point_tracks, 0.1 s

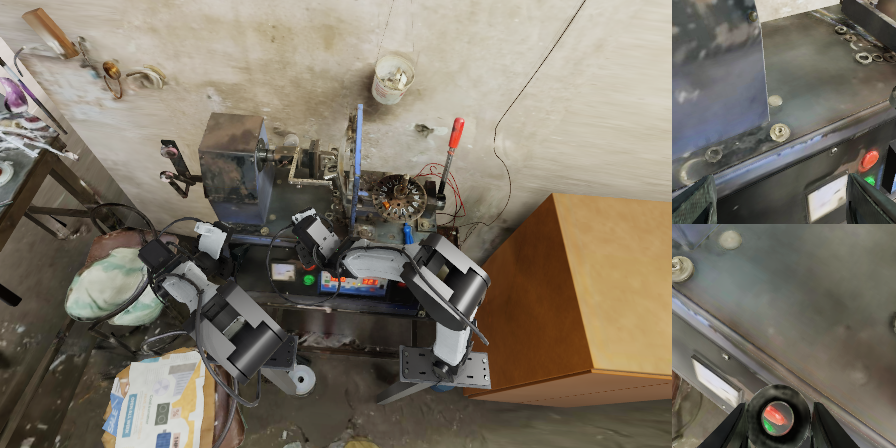R -72 47 986, -34 -14 93, 85 -46 25, 32. L -249 46 914, 43 -44 79, 87 43 -23, 65. Camera 1266, 2 -48 -88
0: (323.1, 251.1, 0.875)
1: (300.4, 246.3, 0.980)
2: (317.5, 237.1, 0.992)
10: (199.3, 268.6, 0.819)
11: (248.6, 250.3, 0.904)
12: (220.7, 234.9, 0.923)

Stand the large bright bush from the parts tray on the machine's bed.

0: (313.6, 245.6, 0.871)
1: (290.9, 239.1, 0.974)
2: (306.4, 230.6, 0.986)
10: (199.2, 268.6, 0.819)
11: (248.5, 250.3, 0.904)
12: (220.7, 235.0, 0.924)
